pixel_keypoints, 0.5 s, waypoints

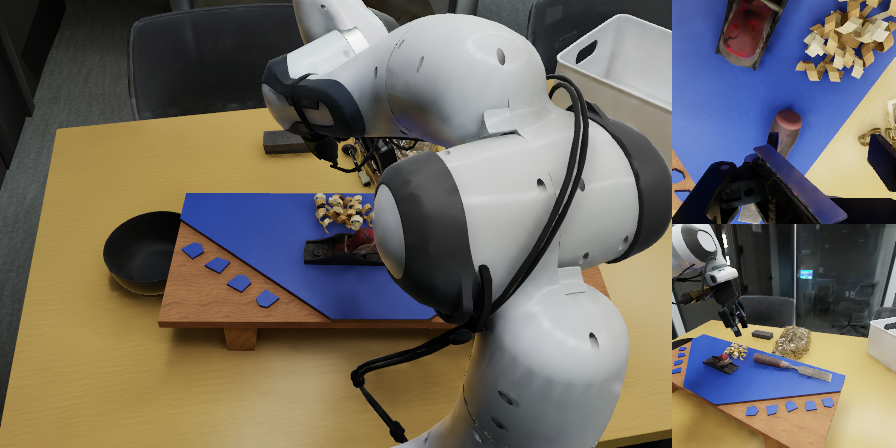R 70 -89 1083, 27 61 74, -40 -63 67, 68. Camera 920, 0 -71 -71

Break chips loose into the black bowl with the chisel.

R583363532609469524595416526
